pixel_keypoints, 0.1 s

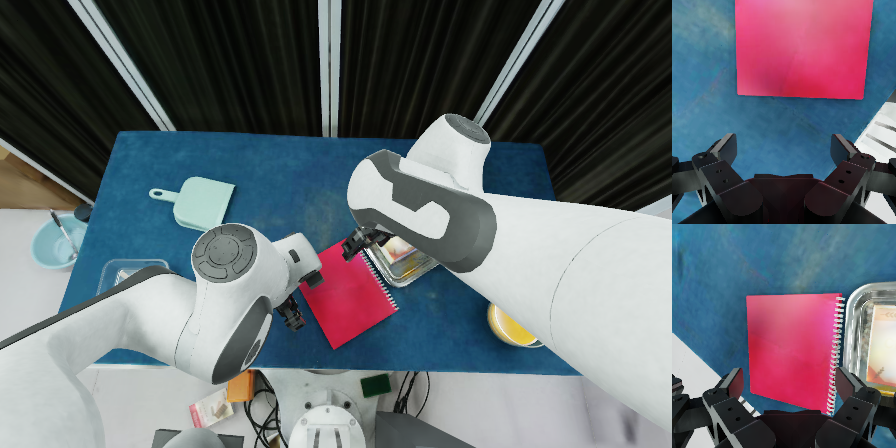R 57 51 722, -36 54 76, 77 -29 57, 85. L -99 139 691, 6 33 94, 53 79 -31, 85. Camera 832, 3 -38 -92

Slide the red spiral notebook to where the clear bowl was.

R556488500507552497547525502 L436589503463638504438573501
